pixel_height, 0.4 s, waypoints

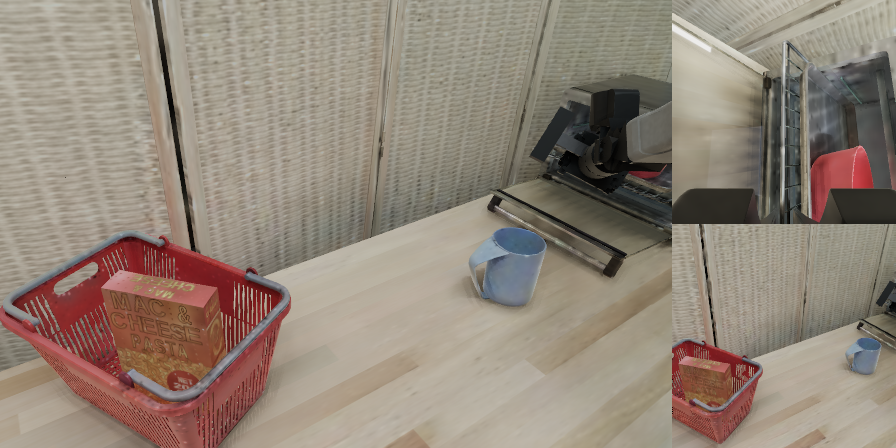R 499 382 808, 29 47 83, 48 -82 30, 11. Camera 497, 1 51 86, 100 -1 0

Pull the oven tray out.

R598187116496503501494
